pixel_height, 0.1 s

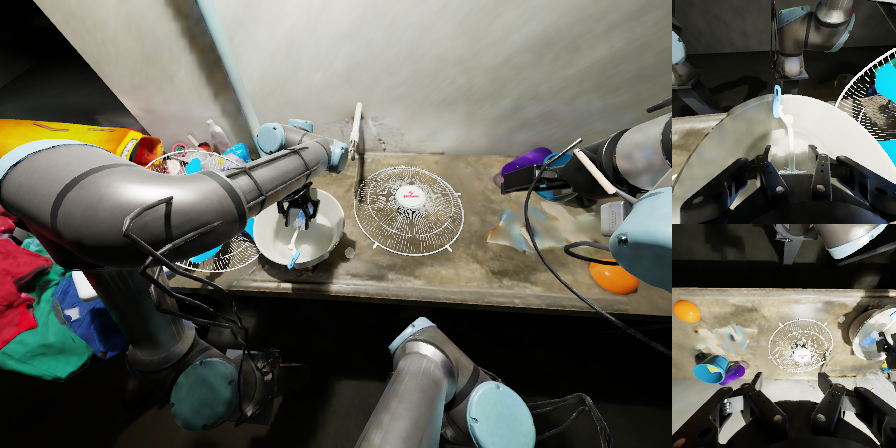R 340 351 275, 2 88 47, -100 -2 7, 88. L -161 660 393, -13 77 -63, -98 0 19, 62. Camera 772, -4 86 51, 100 5 0

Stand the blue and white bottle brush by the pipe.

L297228104500500500488
